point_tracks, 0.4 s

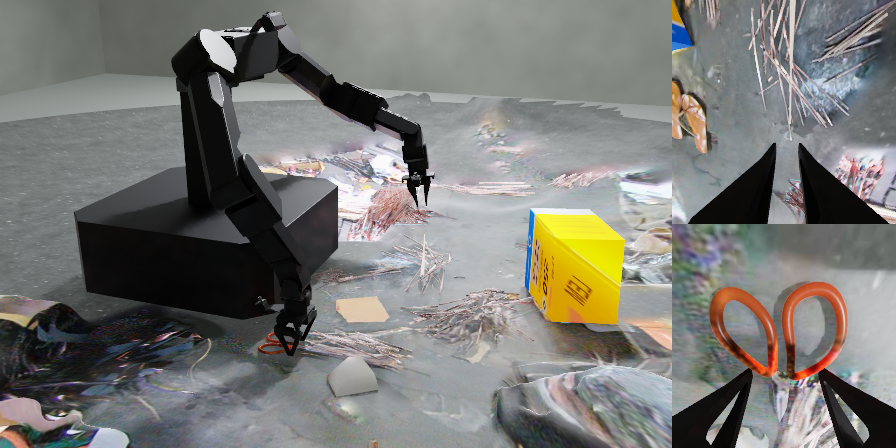R -99 297 1752, -1 94 33, 31 -32 90, 76. L 274 -68 2260, 16 96 22, -97 11 21, 25. Camera 893, 0 -94 -34
0: (295.7, 299.9, 1.711)
1: (289.0, 353.0, 1.709)
2: (303.1, 334.9, 1.795)
10: (416.6, 165.8, 2.234)
11: (414.7, 203.4, 2.264)
12: (428.5, 201.8, 2.255)

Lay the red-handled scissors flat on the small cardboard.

0: (296.4, 297.3, 1.711)
1: (292.8, 346.4, 1.726)
2: (300.9, 336.1, 1.776)
10: (416.7, 165.9, 2.233)
11: (414.5, 203.5, 2.264)
12: (428.7, 201.8, 2.255)
